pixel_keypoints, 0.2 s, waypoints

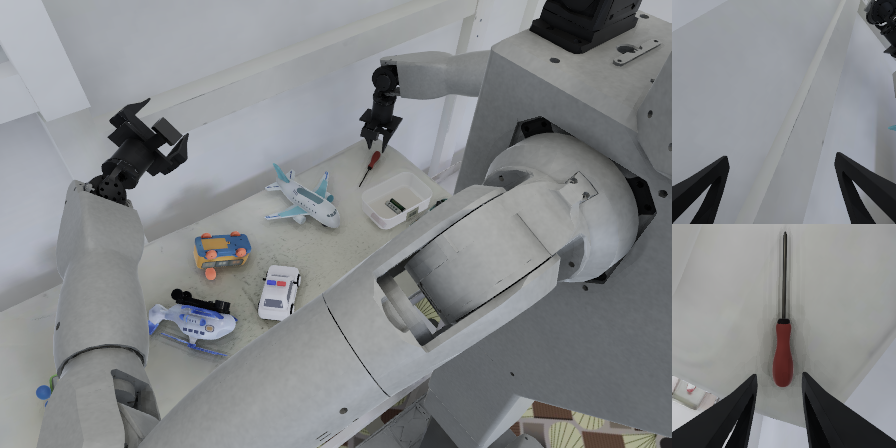R 116 -218 1356, -7 75 66, -91 -31 26, 36. L -322 -194 907, 28 -73 63, 61 64 47, 88. Camera 945, 0 -65 -76

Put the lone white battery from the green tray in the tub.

R555323467559385475536377470 L296408500353380501307312498
